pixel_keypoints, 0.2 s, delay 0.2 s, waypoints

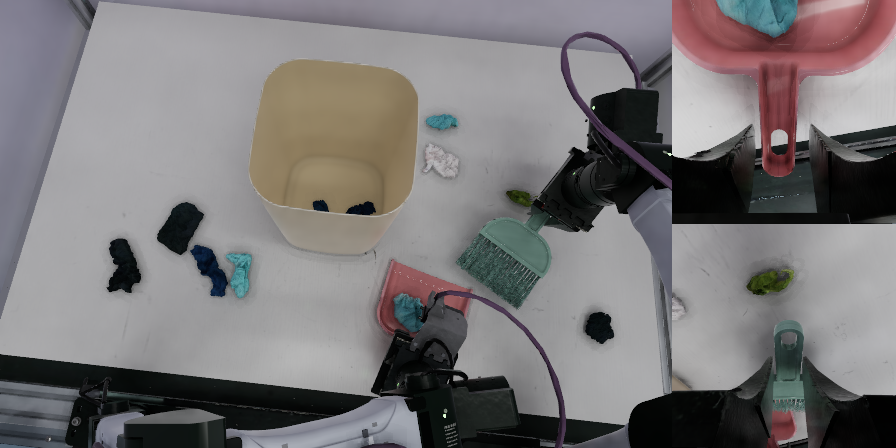R 331 -18 683, 14 3 99, 79 60 -13, 23. L 105 241 682, 8 -8 99, 93 36 -4, 49. Camera 746, 2 -28 -96

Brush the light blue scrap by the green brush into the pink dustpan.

R759491557717504545726515549 L566794405586743419538716423
